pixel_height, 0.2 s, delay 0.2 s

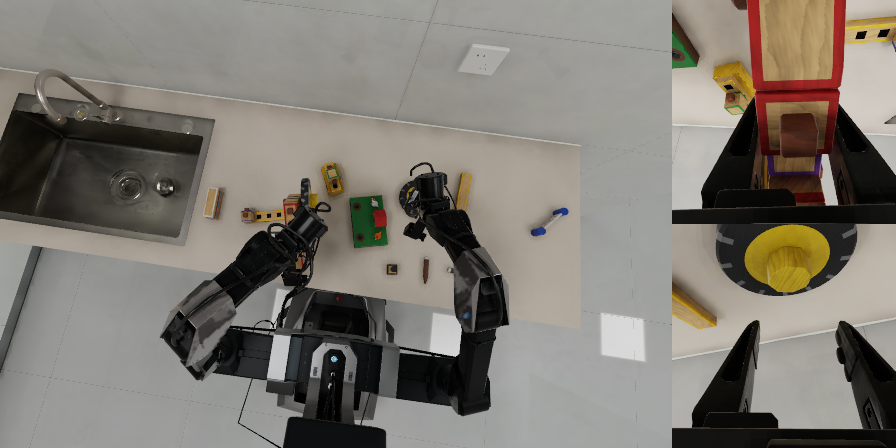R 251 848 243, 11 85 51, -91 -11 39, 49. L -108 756 113, -1 94 34, -100 0 -3, 31. Camera 950, -1 98 19, 100 1 0

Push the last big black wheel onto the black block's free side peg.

R422196087495495489501 L296235194500500500469
